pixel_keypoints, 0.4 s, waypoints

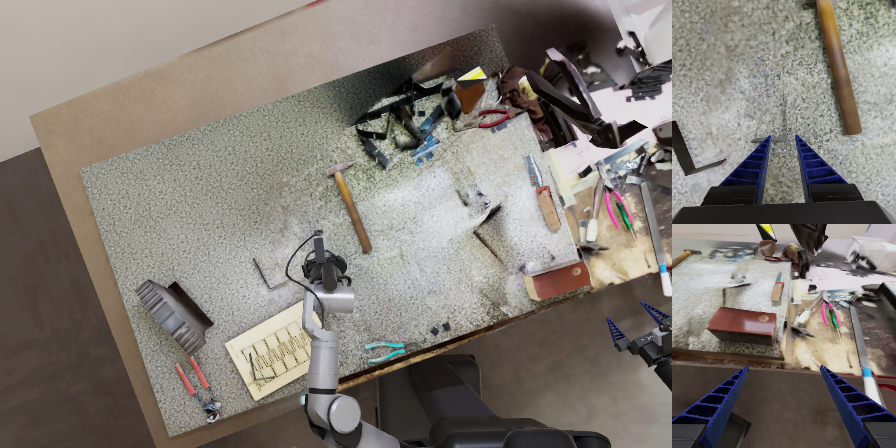R 824 250 1343, -32 -71 62, 91 -42 -2, 103. L -35 97 1414, -5 -35 94, 99 -14 0, 38. Camera 1479, 0 -4 -100

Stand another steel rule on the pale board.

L489564531499537529477541529
